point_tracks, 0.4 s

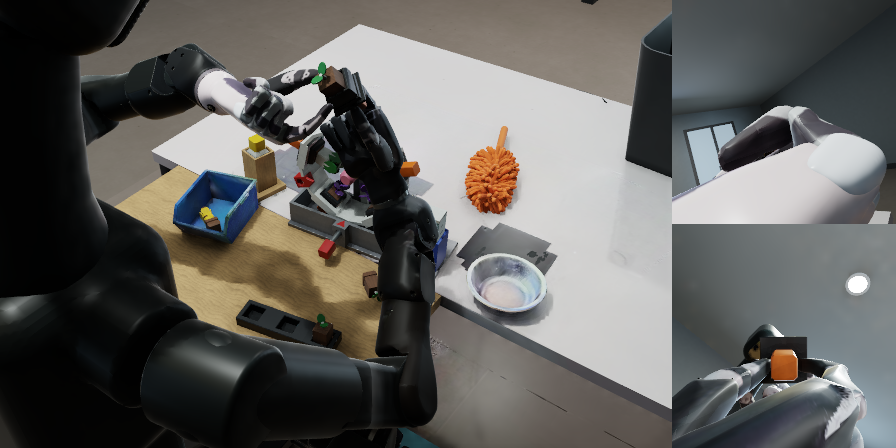R 21 -153 832, -22 -41 -89, -21 -87 45, 19, tips -14 92 166, -12 129 173, -20 99 121, -39 101 117, -57 106 111. L -15 -156 793, 89 -32 -32, 15 87 -47, 39, tips 8 96 165, 7 155 176, 24 114 117, 31 107 108, 55 106 110. Camera 834, -2 -76 -65
0: (370.1, 149.4, 0.938)
1: (356.2, 112.9, 0.823)
2: (349.4, 88.1, 0.841)
3: (-0.014, 0.092, 0.166)
4: (-0.012, 0.129, 0.173)
5: (-0.020, 0.099, 0.121)
6: (-0.039, 0.101, 0.117)
7: (-0.057, 0.106, 0.111)
10: (237.1, 129.1, 0.831)
11: (326.4, 111.7, 0.779)
12: (319.6, 72.8, 0.807)
13: (0.008, 0.096, 0.165)
14: (0.007, 0.155, 0.176)
15: (0.024, 0.114, 0.117)
16: (0.031, 0.107, 0.108)
17: (0.055, 0.106, 0.110)

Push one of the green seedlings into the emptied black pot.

0: (373.0, 151.0, 0.938)
1: (358.2, 107.6, 0.828)
2: (354.8, 95.0, 0.837)
3: (-0.014, 0.091, 0.166)
10: (212.4, 125.7, 0.820)
11: (300.9, 107.6, 0.766)
12: (293.8, 65.2, 0.796)
13: (0.008, 0.096, 0.164)
14: (0.007, 0.154, 0.176)
